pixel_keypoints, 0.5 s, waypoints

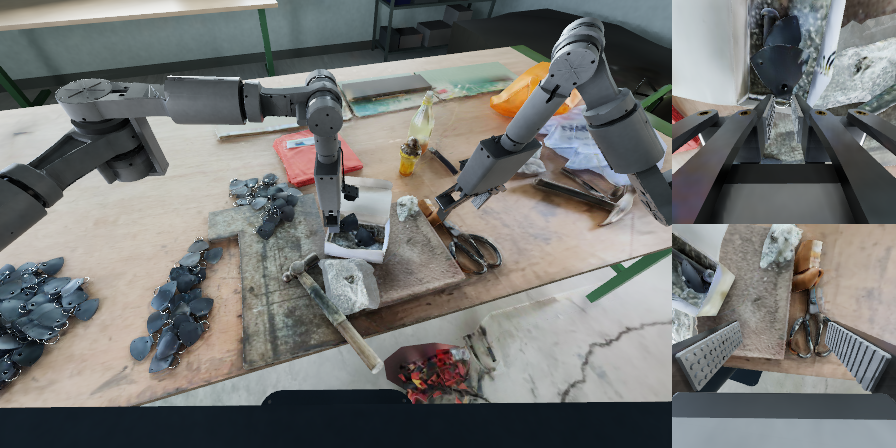R 264 -28 630, -7 50 86, 92 -29 24, 81. L -4 -3 675, 5 59 81, -4 81 -59, 19. Base. Head 0 50. Camera 621, 0 -64 -77

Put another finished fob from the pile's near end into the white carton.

R649427500 L498448503501509505502493499 B500500500 E500500
